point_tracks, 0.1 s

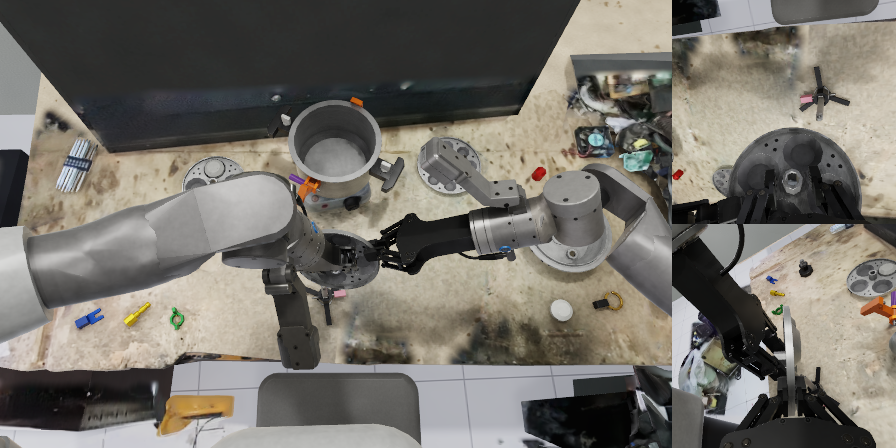R 48 36 654, -90 20 39, 14 -71 69, 7. L -2 61 671, 27 26 93, -96 6 26, 32. Camera 849, 0 -34 -94
0: (458.8, 233.6, 0.608)
1: (370.1, 258.1, 0.645)
2: (371.8, 243.3, 0.664)
10: (306.5, 249.8, 0.559)
11: (316.6, 268.2, 0.677)
12: (352.3, 266.7, 0.664)

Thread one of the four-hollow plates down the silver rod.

0: (458.7, 233.4, 0.608)
1: (370.3, 256.1, 0.647)
2: (371.6, 245.1, 0.661)
10: (306.5, 249.8, 0.559)
11: (327.5, 267.8, 0.673)
12: (341.2, 267.2, 0.668)
